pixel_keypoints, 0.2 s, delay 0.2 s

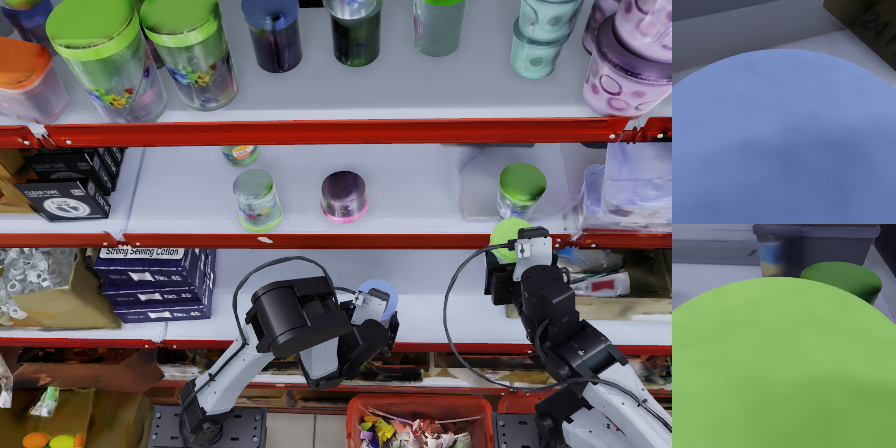R 293 48 1031, -9 -61 79, 99 -12 2, 68. L 83 180 1280, 36 -45 82, 92 31 -23, 81. Camera 1339, -6 -52 -85

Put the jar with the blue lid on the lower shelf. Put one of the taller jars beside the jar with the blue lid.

R696617500648547500696537499 L533688559564638557523624550
